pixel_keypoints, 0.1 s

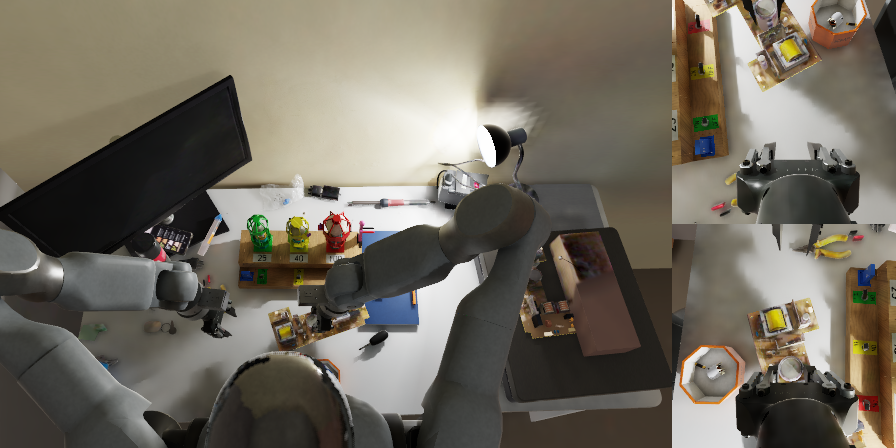R -58 247 1241, -29 42 86, -7 -91 42, 35. L -262 256 1246, 24 44 86, -16 90 -42, 47. Camera 1305, 2 -44 -90

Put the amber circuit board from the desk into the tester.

R501617495488645500487633488 L376630500394670500400631500
